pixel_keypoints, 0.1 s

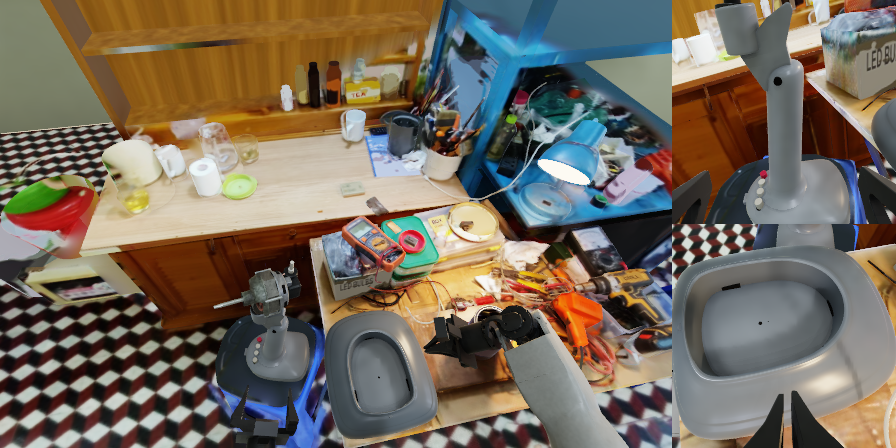R 217 291 770, -69 44 57, 3 -78 63, 5. L -149 372 731, 0 -71 71, 97 17 16, 89. Base. Camera 929, 0 -63 -78

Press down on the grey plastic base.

R637690515590713514589702508 L424848500457754500408748500 B500500500
